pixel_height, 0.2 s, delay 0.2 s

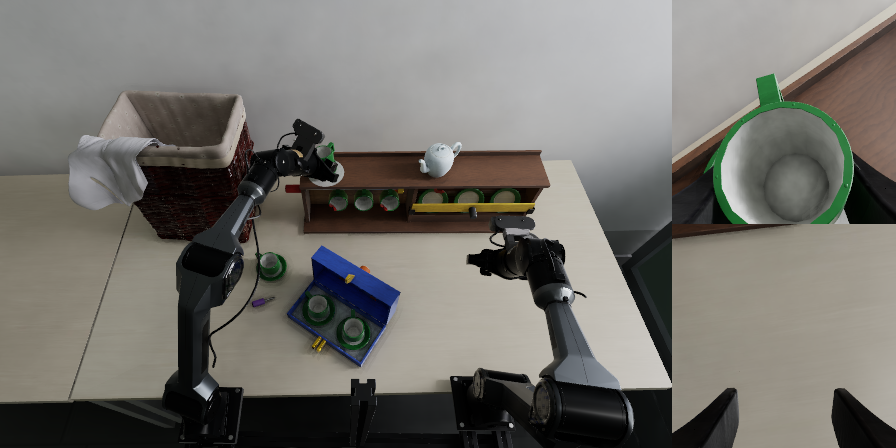R 337 806 416, 6 93 37, 99 -1 -15, 51. L -51 766 699, 48 63 61, 78 0 -62, 52. Camera 998, -2 83 55, 100 3 0

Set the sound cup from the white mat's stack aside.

R498267192500500500501 L339169245500515504490
